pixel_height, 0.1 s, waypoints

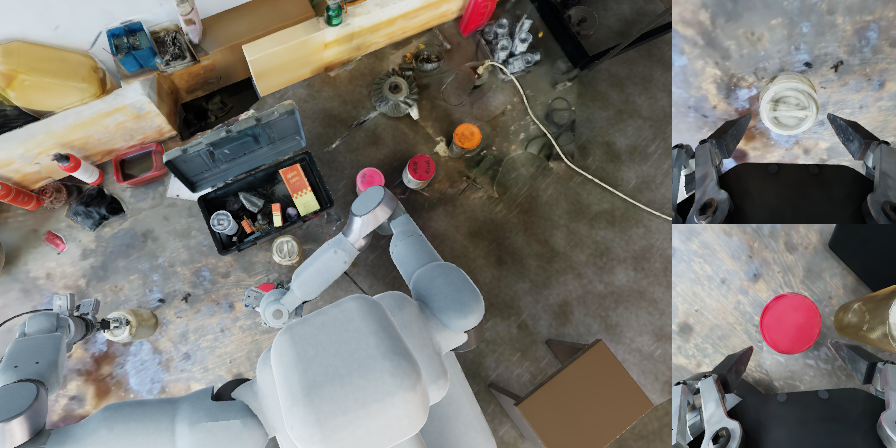R -203 1332 20, -19 98 7, 35 0 94, 101. L -676 1267 -52, 0 100 1, 99 -1 17, 100. Camera 1476, 0 98 20, 100 0 0

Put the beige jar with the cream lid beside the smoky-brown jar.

R273301143500500500500 L117326190500500501501
